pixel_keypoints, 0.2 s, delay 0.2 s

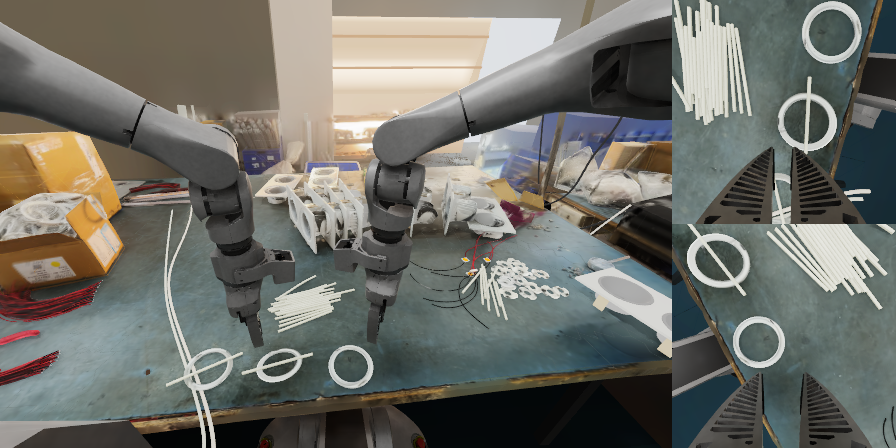R 88 225 592, 0 86 50, 36 -47 81, 51. L -170 244 589, 0 86 51, 33 48 -82, 22. Base. Camera 587, 0 -86 -50

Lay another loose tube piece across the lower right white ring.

R569580464556685414567611513 L429592577438662566434639570 B500500500
